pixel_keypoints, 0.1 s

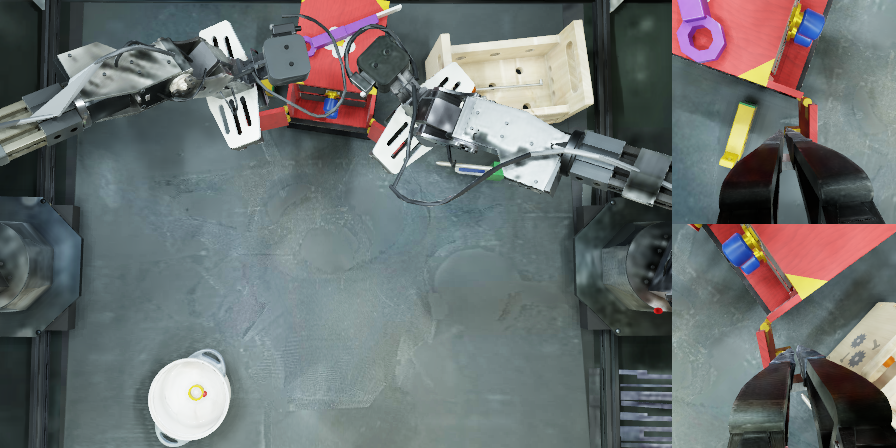R 82 -141 825, -29 -20 94, 67 -74 5, 0. L -101 -169 824, 35 -3 94, 27 96 -6, 0. Camera 952, 2 -7 -100

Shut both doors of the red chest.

R600354499555356499565339499 L379292499428326499424305499
